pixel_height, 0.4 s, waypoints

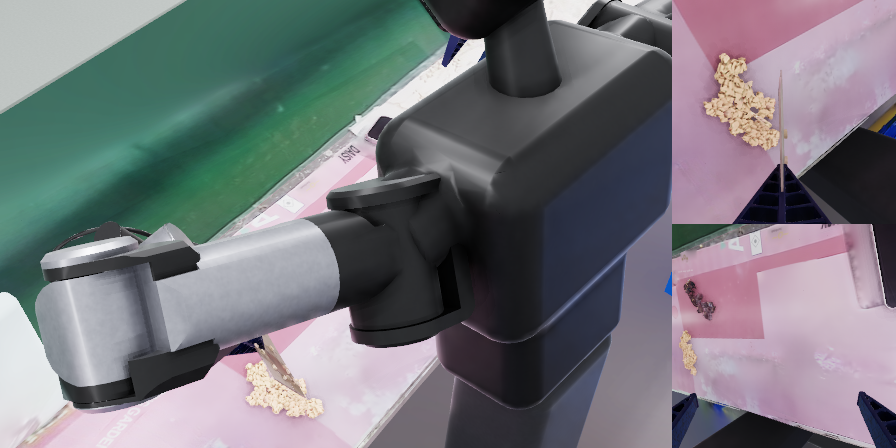R 201 911 1268, -54 80 -27, 57 58 58, 103. L -103 1018 787, 36 85 39, 76 -51 40, 1. Camera 1162, 0 71 71, 100 0 0

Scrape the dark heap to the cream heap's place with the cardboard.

R461065251500500500501 L274350134500526506499
